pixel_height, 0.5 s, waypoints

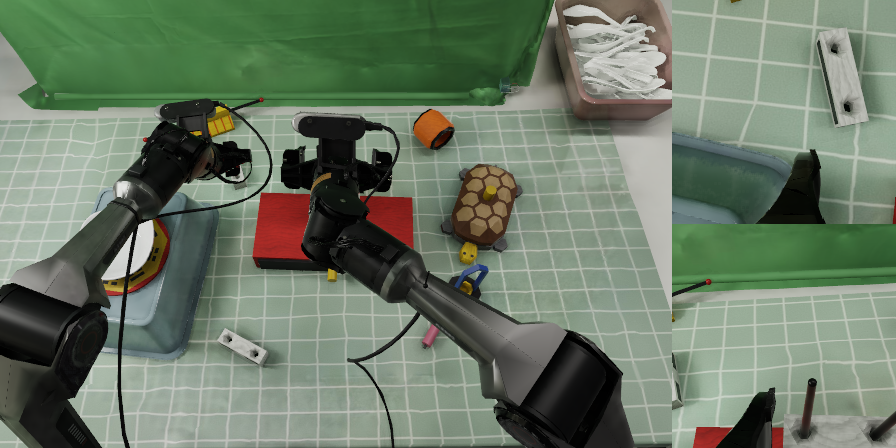R -7 597 411, 1 59 80, 100 2 -3, 98. L -220 706 475, -7 85 52, 99 0 13, 52. Camera 848, -1 89 45, 100 2 0

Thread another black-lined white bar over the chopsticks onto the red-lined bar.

R425176257477485495501 L232165063497479500501
